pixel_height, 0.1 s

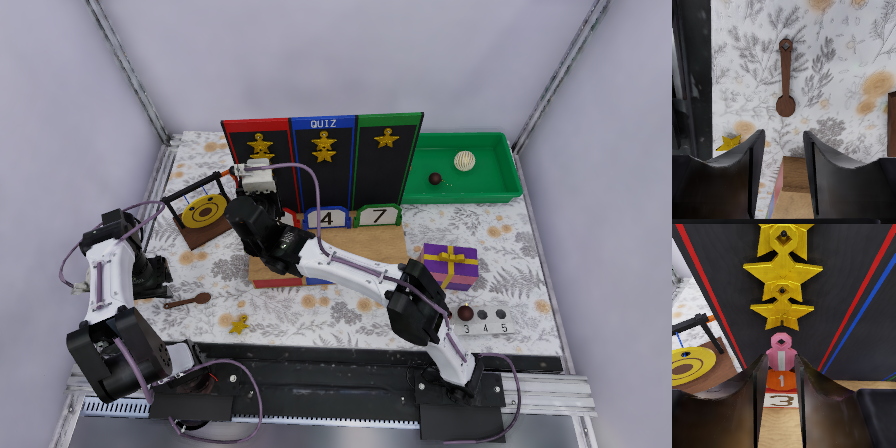R -155 724 523, -8 14 99, 100 -3 8, 25. L -399 885 344, -14 99 -4, -23 1 97, 36. Camera 999, 0 86 51, 100 -1 0

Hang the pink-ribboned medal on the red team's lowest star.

R265185279501500502489 L166288114500500500499
